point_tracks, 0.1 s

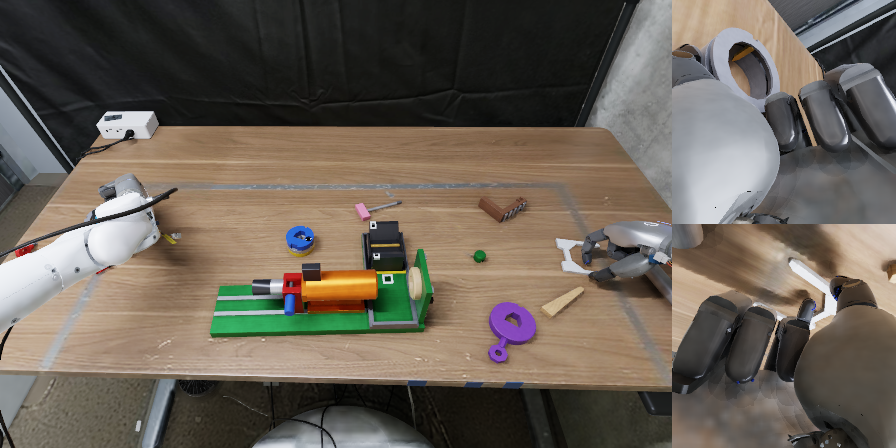R 501 87 751, -12 64 76, -18 74 -65, 23, tips -55 -149 226, -53 -180 226, -27 -140 130, -8 -146 122, 9 -152 116. L -511 -6 839, -93 26 24, -4 -75 66, 72, tips -69 131 219, -73 220 218, -28 152 127, -8 158 118, 9 162 111. Camera 642, -2 -67 -74
0: (633.9, 229.9, 0.660)
1: (588.0, 259.6, 0.765)
2: (593.5, 277.3, 0.737)
3: (-0.055, -0.149, 0.226)
4: (-0.053, -0.180, 0.226)
5: (-0.027, -0.140, 0.130)
6: (-0.008, -0.146, 0.122)
7: (0.009, -0.152, 0.116)
10: (148.3, 206.1, 0.811)
11: (111.1, 206.1, 0.870)
12: (95.9, 237.3, 0.809)
13: (-0.069, 0.131, 0.219)
14: (-0.073, 0.220, 0.218)
15: (-0.028, 0.152, 0.127)
16: (-0.008, 0.158, 0.118)
17: (0.009, 0.162, 0.111)

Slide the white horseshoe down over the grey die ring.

0: (633.0, 230.5, 0.662)
1: (587.2, 260.3, 0.766)
2: (592.5, 277.7, 0.739)
10: (148.2, 206.1, 0.811)
11: (110.5, 207.3, 0.867)
12: (96.5, 235.9, 0.811)
16: (-0.009, 0.158, 0.118)
